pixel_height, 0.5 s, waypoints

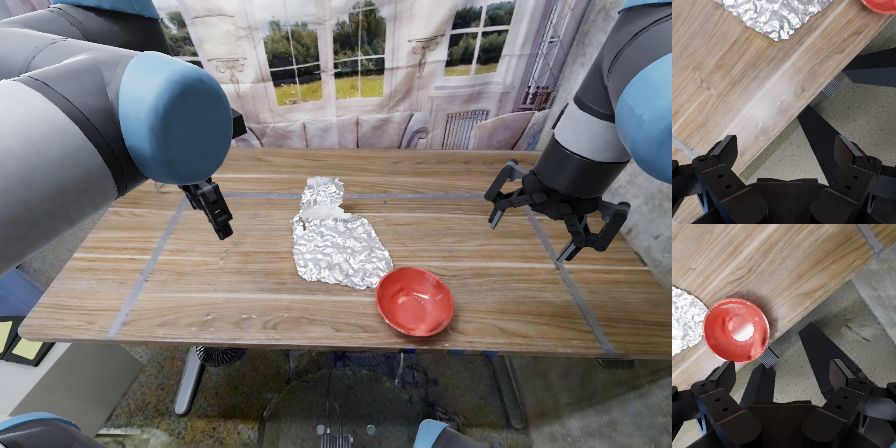R 269 340 290, -1 100 0, 75 0 -66, 85. L -195 349 341, 5 100 -1, 66 -5 -75, 85. Camera 658, 0 73 68, 100 0 0

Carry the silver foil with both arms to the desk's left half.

R528238318 L286173251515540479500
